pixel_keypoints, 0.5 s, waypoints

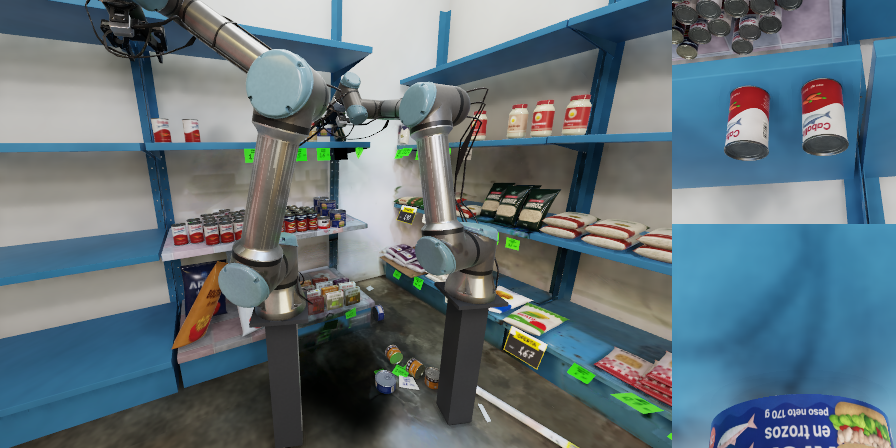R -51 -453 1375, -37 37 85, -89 12 -44, 86. L -547 -480 811, -24 30 92, -96 9 -28, 66. Camera 794, -1 -97 -26

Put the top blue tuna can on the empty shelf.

R495345525494370518481369529 L294192500293251499331254502
